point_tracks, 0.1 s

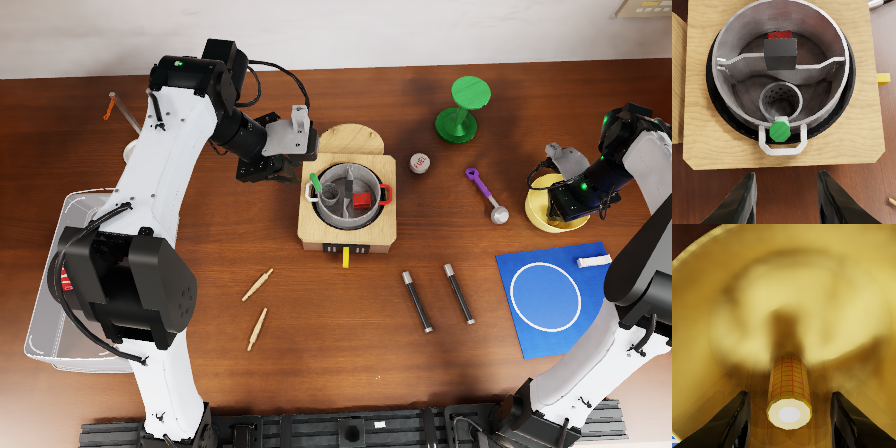R 433 -22 816, 0 37 93, 95 -29 12, 41. L -71 -88 702, 56 33 76, -6 93 -36, 30. Camera 796, 0 -36 -93
0: (597.6, 183.9, 0.704)
1: (547.6, 217.1, 0.812)
2: (575.9, 208.0, 0.819)
10: (239.4, 135.3, 0.611)
11: (291.2, 184.5, 0.693)
12: (294.2, 157.7, 0.711)

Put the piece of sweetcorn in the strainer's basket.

0: (597.8, 183.5, 0.704)
1: (547.7, 216.8, 0.812)
2: (576.3, 207.5, 0.819)
10: (238.6, 134.0, 0.610)
11: (291.5, 182.8, 0.691)
12: (294.6, 156.0, 0.709)
